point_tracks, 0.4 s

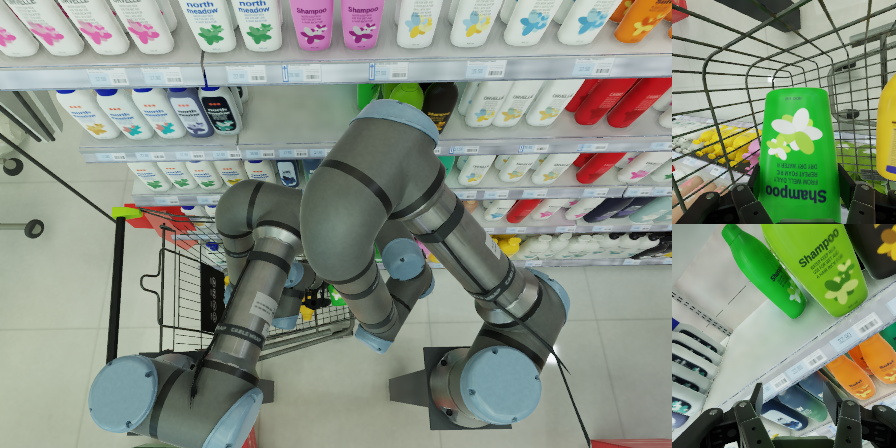R 58 -134 1028, -24 -68 70, 77 31 56, 65. L 8 196 1464, 47 18 87, -88 12 45, 75. Camera 948, -1 -37 -93
0: (374.9, 200.4, 0.944)
1: (346.6, 162.1, 1.004)
2: (372.4, 175.4, 1.052)
10: (321.1, 278.4, 1.360)
11: (326.3, 281.6, 1.486)
12: (350.7, 280.1, 1.443)

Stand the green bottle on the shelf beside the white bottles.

0: (378.1, 205.1, 0.955)
1: (348.8, 167.4, 1.014)
2: (367.7, 186.6, 1.070)
10: (320.7, 279.8, 1.336)
11: (331.4, 279.3, 1.454)
12: (345.8, 279.3, 1.428)
